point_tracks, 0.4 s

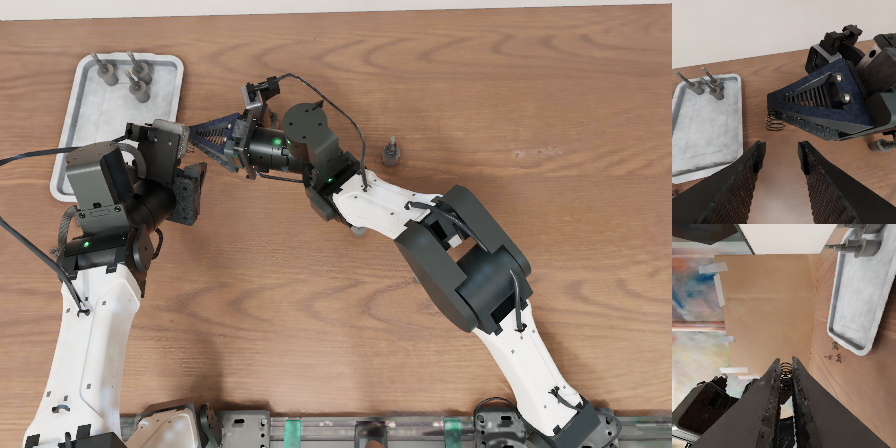R -202 -127 808, -98 -18 8, 2 32 95, 14. L -212 -80 797, 24 -51 83, 96 24 -13, 31. Camera 895, -3 -33 -94
0: (277.0, 149.8, 0.798)
1: (193.0, 130.2, 0.792)
2: (199.2, 141.4, 0.824)
10: (142.8, 208.2, 0.698)
11: (203.7, 171.7, 0.794)
12: (170.3, 163.4, 0.801)

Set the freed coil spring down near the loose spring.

0: (277.1, 149.9, 0.798)
1: (193.6, 131.3, 0.795)
2: (198.8, 140.6, 0.822)
10: (143.5, 189.8, 0.698)
11: (203.1, 153.6, 0.794)
12: (169.7, 145.7, 0.799)
